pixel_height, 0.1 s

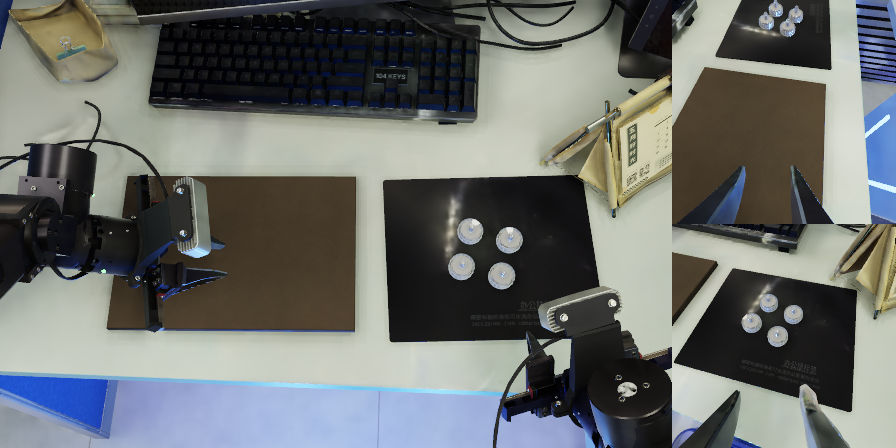R 201 758 188, -22 61 76, 96 1 27, 42. L -159 768 281, 78 62 11, 16 -2 -99, 32. Camera 861, -3 92 39, 100 3 0

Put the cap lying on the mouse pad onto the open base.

R560346101500502499501 L213259093500500500501
